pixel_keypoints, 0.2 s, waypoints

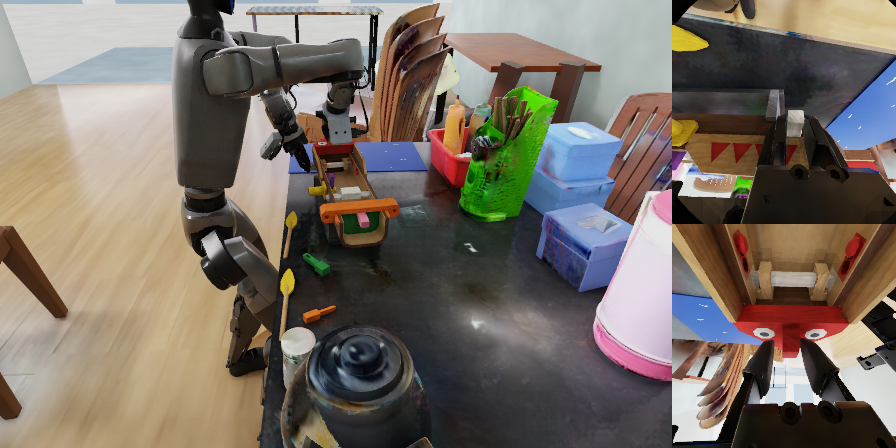R -5 -221 1064, -6 50 86, -98 11 -13, 28. L -74 -145 1057, 36 75 55, -19 -52 83, 15. Camera 519, 0 -84 -54

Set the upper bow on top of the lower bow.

R501306483507359486489361486 L451352500470413494472417506
